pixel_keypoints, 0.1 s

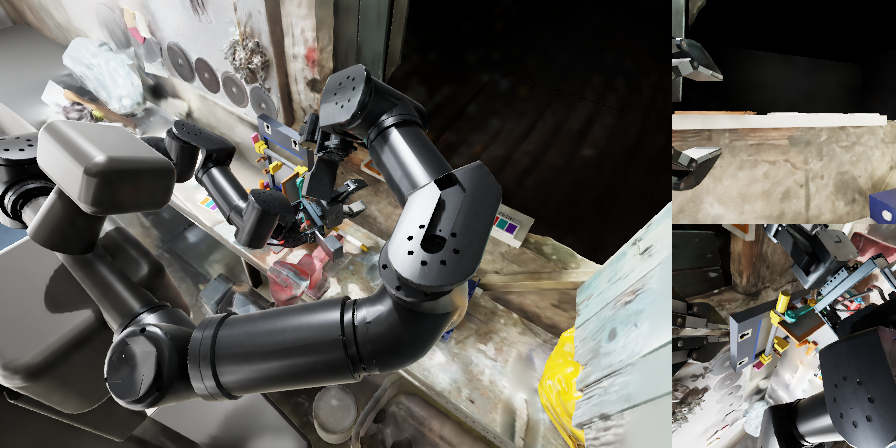R -56 -177 778, -34 -7 94, -91 -23 -35, 7. L 69 -75 909, 87 -40 28, 2 61 79, 71. Camera 824, 0 -64 -77

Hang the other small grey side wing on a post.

R492365500479380499469376501 L498475512539466514541427508
